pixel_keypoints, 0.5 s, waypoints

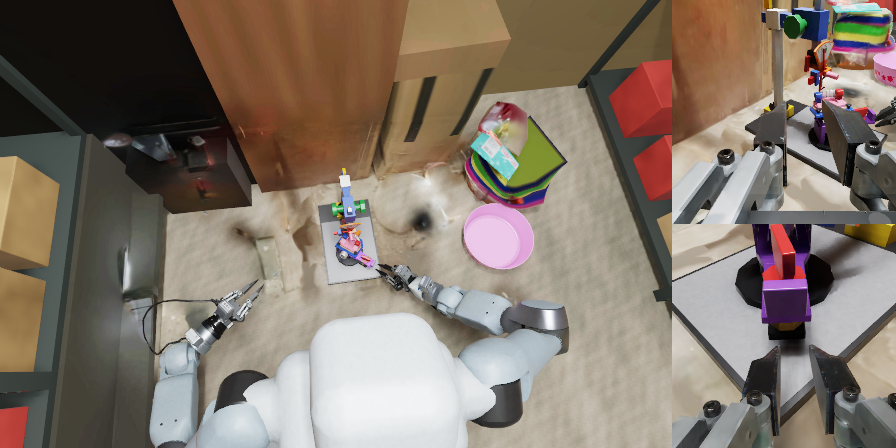R 155 159 1475, -72 -30 62, 56 -79 27, 19. L -233 182 1221, 67 -66 34, 74 63 -24, 22. Camera 1493, -1 -34 -94

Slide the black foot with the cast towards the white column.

R557577519526569515535549520 L393634500429598499417582501
